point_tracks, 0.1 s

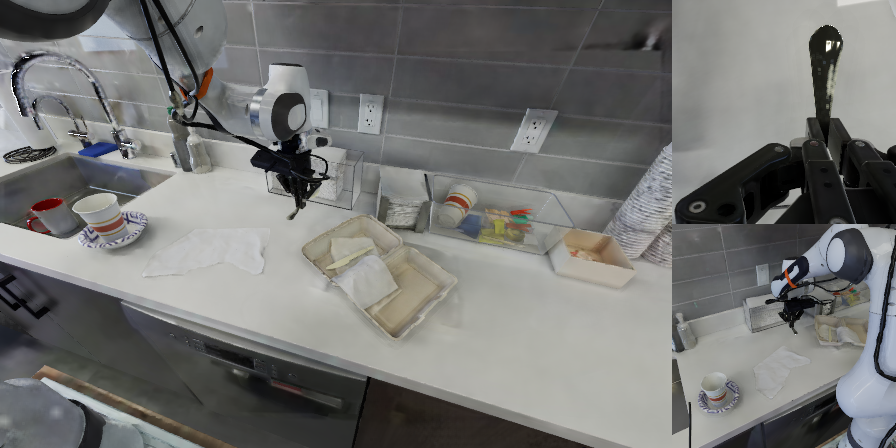R -100 -59 772, 0 78 63, -89 -28 35, 11. Camera 682, 3 -78 -62
0: (296.9, 164.9, 0.697)
1: (305.5, 204.8, 0.767)
2: (296.3, 202.0, 0.778)

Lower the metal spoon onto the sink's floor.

0: (294.6, 161.6, 0.686)
1: (300.6, 202.1, 0.757)
2: (294.5, 200.2, 0.764)
